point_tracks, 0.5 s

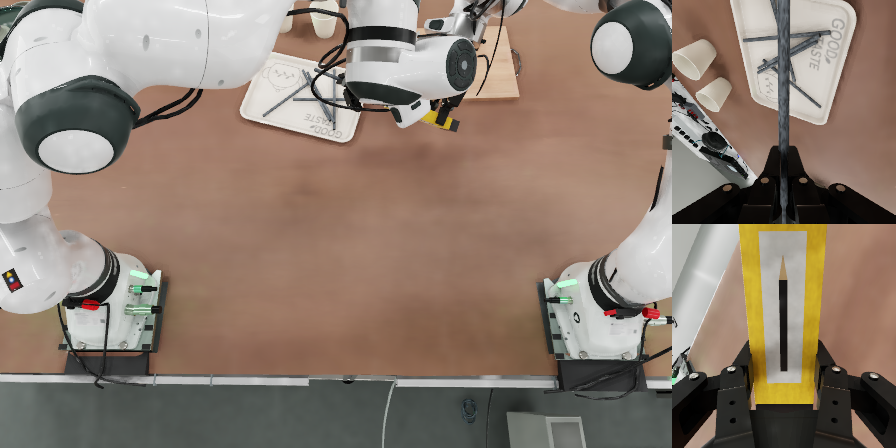R 228 -244 1066, -30 94 17, -42 -29 86, 45. L 17 -292 932, -45 -21 87, -26 96 9, 7. Camera 1028, -1 -35 -94
0: (451.7, 67.5, 1.045)
1: (442.9, 120.3, 1.038)
2: (425.9, 117.7, 1.094)
10: (375.3, 76.4, 0.828)
11: (342.5, 87.1, 0.933)
12: (346.0, 74.0, 0.930)

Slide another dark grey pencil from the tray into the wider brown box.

0: (451.7, 67.5, 1.045)
1: (437.5, 119.5, 1.055)
2: (430.9, 118.4, 1.077)
10: (387.9, 82.2, 0.843)
11: (355.1, 90.6, 0.948)
12: (357.6, 80.9, 0.946)
